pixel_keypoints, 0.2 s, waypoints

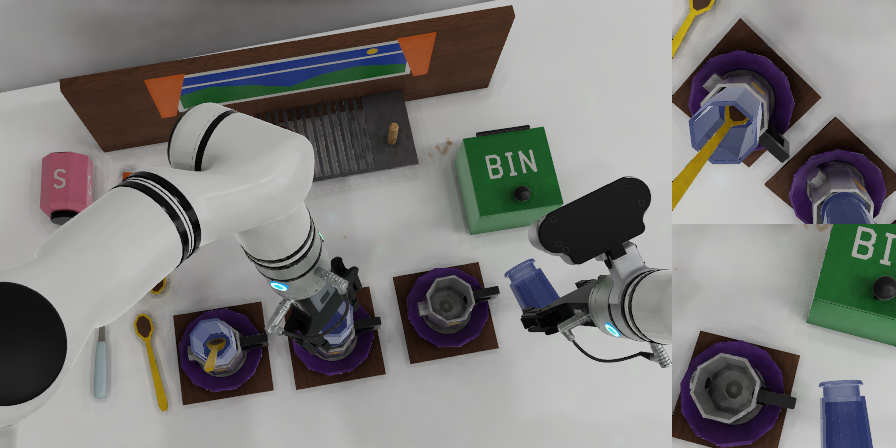R 231 82 862, -11 8 99, 90 -42 13, 57. L -2 96 833, 21 42 88, 57 -78 24, 43. Camera 929, 0 -29 -96

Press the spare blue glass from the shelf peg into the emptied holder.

R772620500692641500752594500 L469585525513615521481684523
